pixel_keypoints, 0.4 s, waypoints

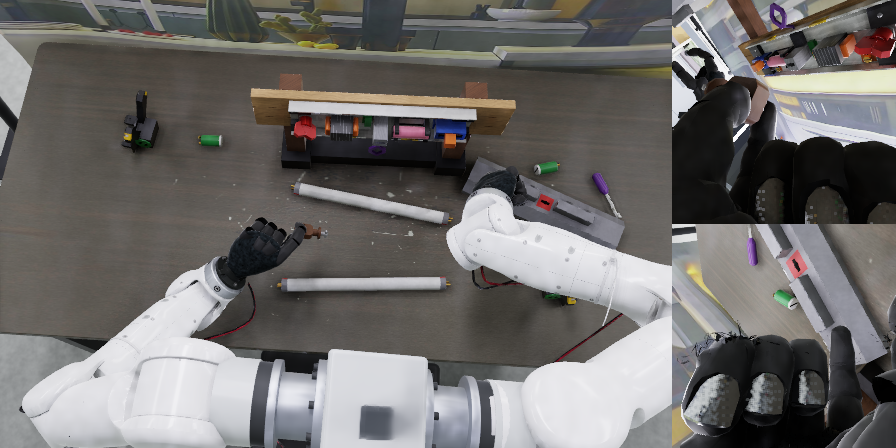R 317 -26 1199, 17 46 87, -33 86 -39, 33, tips -1 -134 204, 2 -173 197, 2 -128 109, 15 -127 98, 24 -125 89. L -67 15 1142, 84 -19 50, 25 -68 -69, 9, tips -5 151 185, -1 160 180, -18 123 105, -6 123 92, 0 126 80. Camera 1253, 1 -34 -94

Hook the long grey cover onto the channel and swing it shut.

R670389578688422558680450566t500500500i500500500 L406533500466507503464518497t500500500i500500500r500500500
